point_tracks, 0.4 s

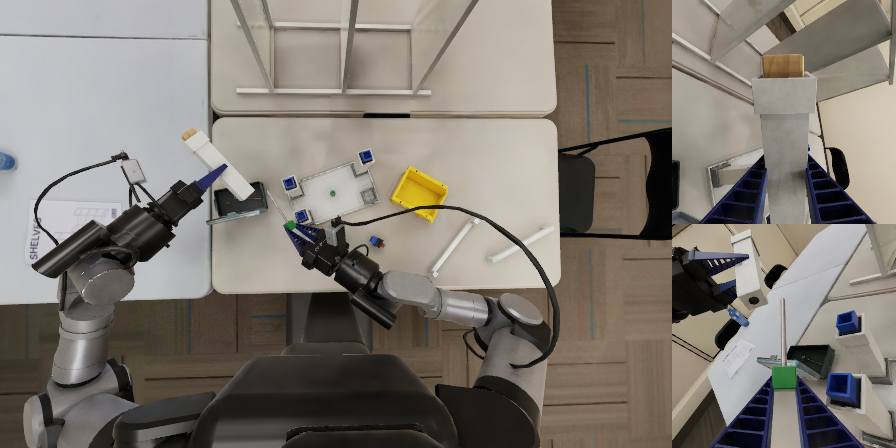R -111 8 624, -80 -56 20, 54 -55 64, 22. L -249 -120 540, 55 -75 37, 57 2 -82, 34. Camera 849, 4 -2 -100
0: (329.9, 255.6, 0.599)
1: (285.9, 232.2, 0.610)
2: (296.8, 222.9, 0.637)
10: (176.7, 208.7, 0.496)
11: (223.1, 166.3, 0.518)
12: (218.2, 170.3, 0.562)

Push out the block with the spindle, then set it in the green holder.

0: (343.7, 242.6, 0.587)
1: (308.1, 210.2, 0.617)
2: (312.3, 210.5, 0.635)
10: (176.7, 208.7, 0.496)
11: (221.5, 167.7, 0.532)
12: (219.7, 169.2, 0.548)
